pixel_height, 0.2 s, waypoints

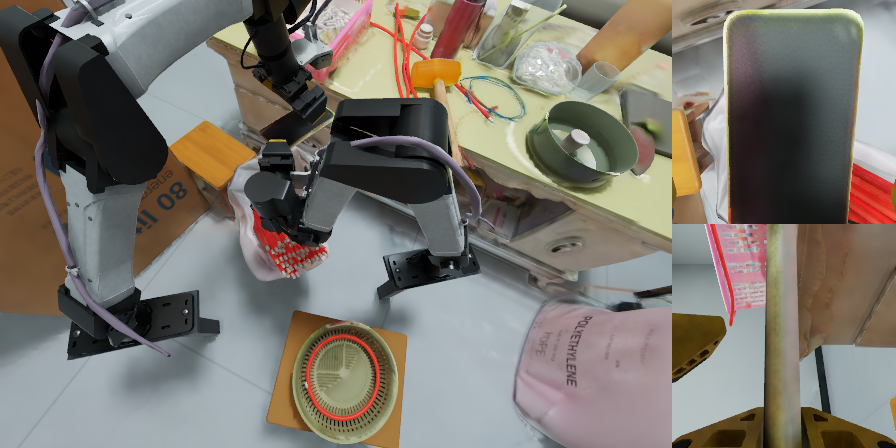R -76 459 376, -5 4 100, 3 100 -4, 13. L -45 401 447, 21 96 19, 72 -2 -70, 93. Camera 839, 9 91 40, 100 -10 0

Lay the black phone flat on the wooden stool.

R280147381500500500487 L297106429497501502501
